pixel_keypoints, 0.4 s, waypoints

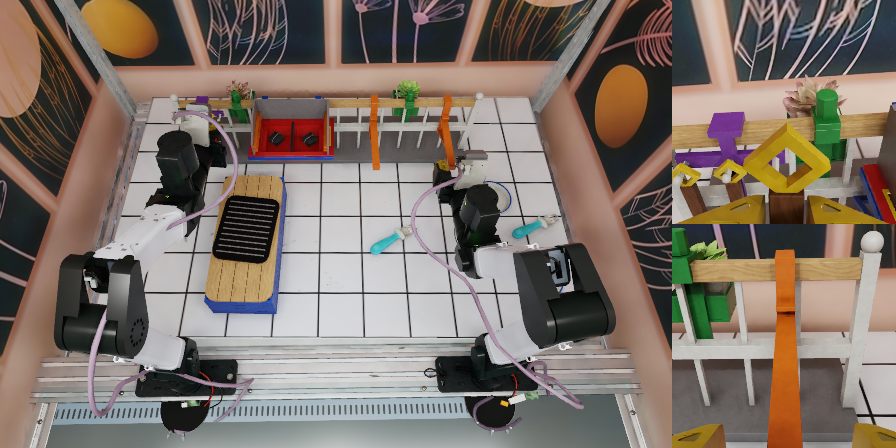R 263 -130 961, 0 -82 57, 100 -1 0, 48. L -267 -204 923, 4 -77 64, 100 7 1, 11. Camera 945, 0 -48 -88

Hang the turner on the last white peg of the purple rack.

R629477500603412500637411500 L366426555378357528369357528
